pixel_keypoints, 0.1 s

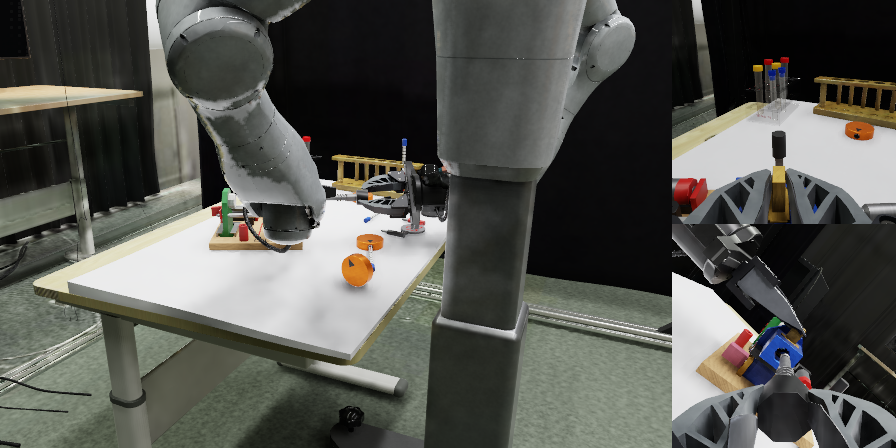R 59 -52 1092, -100 2 -3, -3 -83 55, 28. L -78 -71 1076, -3 -17 98, 100 1 3, 7. Camera 389, 0 -95 -32

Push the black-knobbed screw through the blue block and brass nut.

R591458500531466507529454493 L456456500470445500448444500
